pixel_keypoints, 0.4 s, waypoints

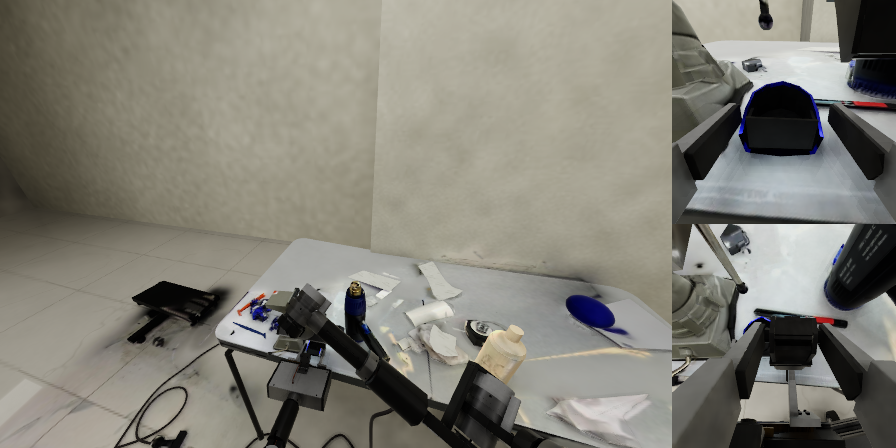R -42 329 687, 15 47 87, 97 7 -21, 33. L -70 400 730, 22 -25 94, 98 7 -21, 58. Base. Camera 703, -3 -90 -44

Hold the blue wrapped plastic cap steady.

R469659540474661532486664536 L465737500487689503470684497 B500500500
